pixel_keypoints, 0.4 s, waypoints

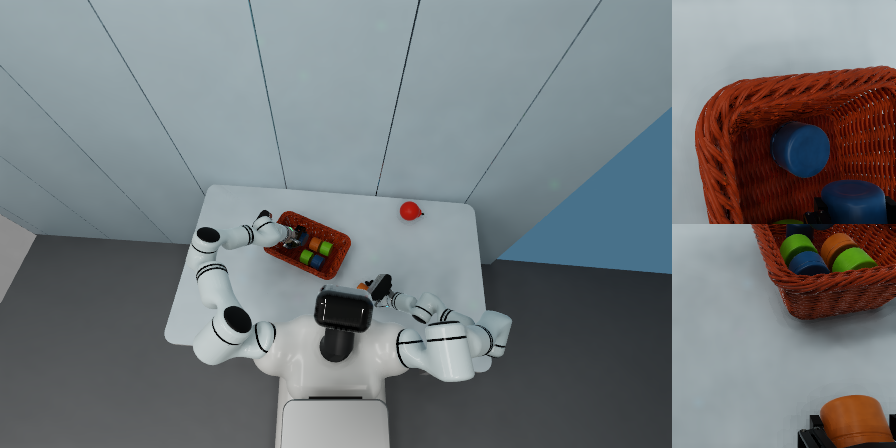R 104 254 1339, -51 -1 86, 62 -69 37, 61. L -141 54 1373, 23 11 97, 52 -86 -2, 51. Camera 1336, 2 -46 -89

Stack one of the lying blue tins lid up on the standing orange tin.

R545607504523605509529593498 L454517500466516500463525500
